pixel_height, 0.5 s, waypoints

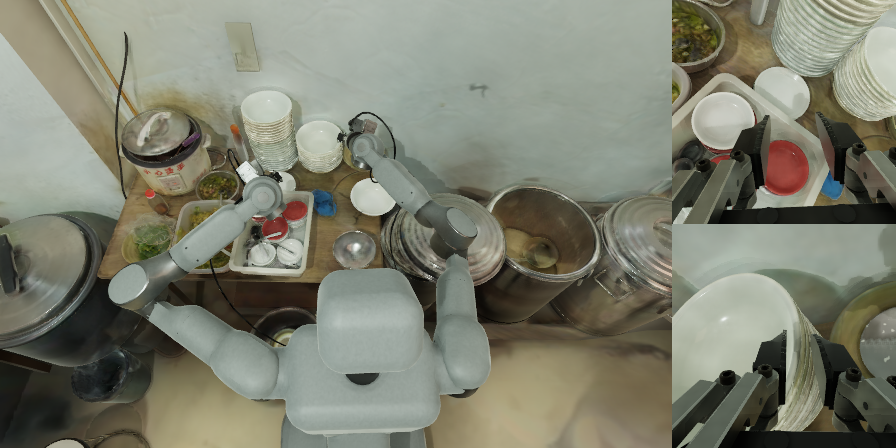R 10 1012 1001, -25 63 74, 91 41 -4, 20. L -223 925 730, -11 72 69, 79 -36 50, 33. Camera 1189, -1 85 52, 100 1 0

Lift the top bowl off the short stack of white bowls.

R341138171499500499480 L270181264500500500499
